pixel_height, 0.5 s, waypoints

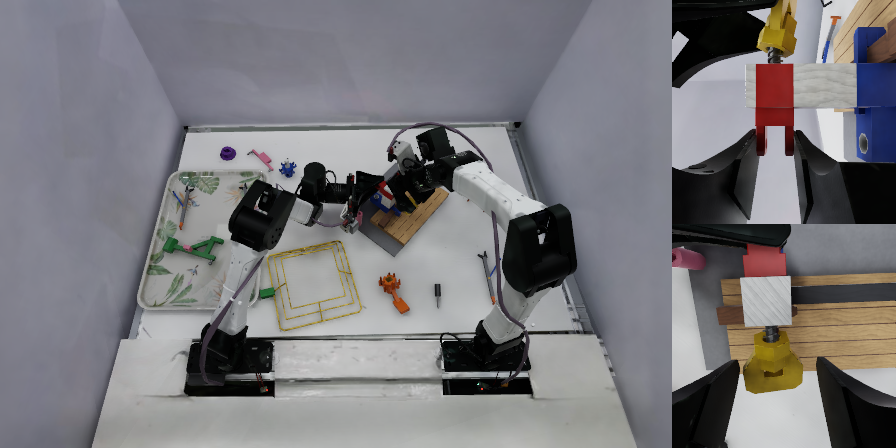R 190 834 561, -40 84 37, 67 -1 74, 64. L 119 847 615, 100 0 -6, 0 100 0, 27. Camera 959, 0 87 50, 100 0 0

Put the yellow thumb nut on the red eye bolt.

R430187176515500499501 L379185112499500499473
